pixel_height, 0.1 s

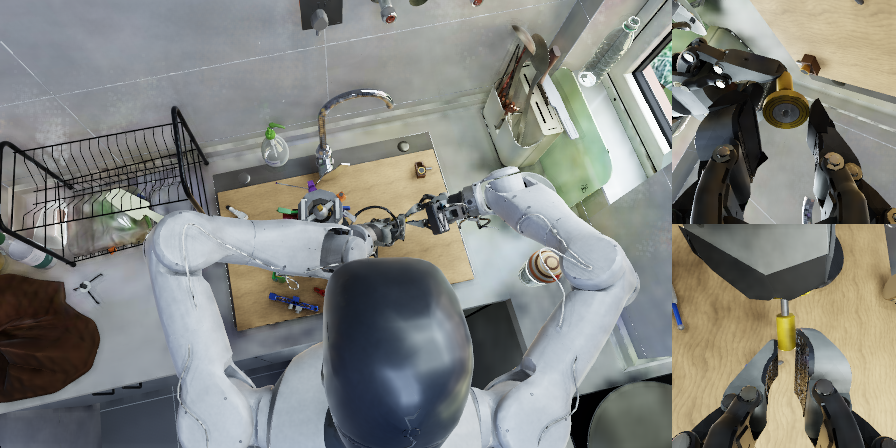R 166 1118 393, -89 43 -13, -28 -32 91, 11. L 130 1088 370, 57 68 47, -82 49 28, 28. Camera 1243, -1 95 32, 100 1 0

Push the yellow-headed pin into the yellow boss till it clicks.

R407220129500499501489 L395224156500500500472
